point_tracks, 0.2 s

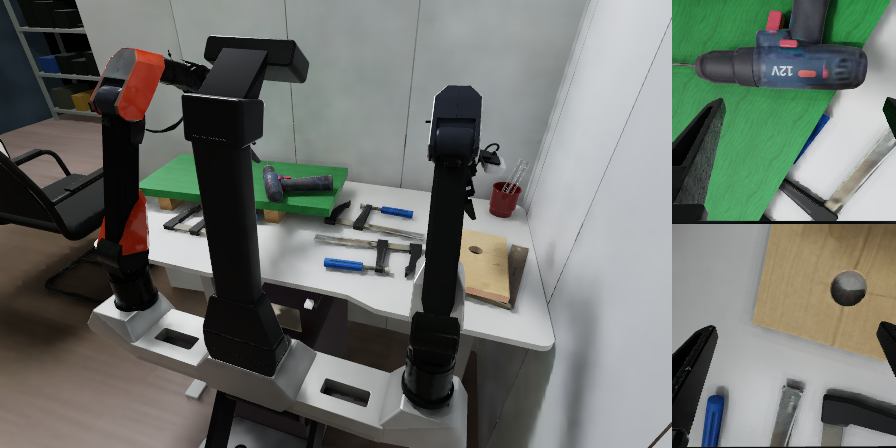R 337 -55 920, 50 65 57, -11 71 -70, 94. L -225 -204 1016, 51 52 68, 29 64 -71, 95. Camera 610, -1 -84 -55
0: (455.2, 166.9, 0.851)
1: (467.1, 187.5, 0.960)
2: (473.6, 218.0, 0.880)
10: (223.7, 119.3, 0.934)
11: (257.7, 161.2, 0.975)
12: (252.1, 140.5, 1.056)

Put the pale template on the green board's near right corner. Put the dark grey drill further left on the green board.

0: (455.7, 174.0, 0.889)
1: (469.9, 196.7, 0.990)
2: (472.8, 224.5, 0.907)
10: (234.3, 124.0, 0.968)
11: (264.5, 166.2, 1.001)
12: (260.6, 147.3, 1.088)
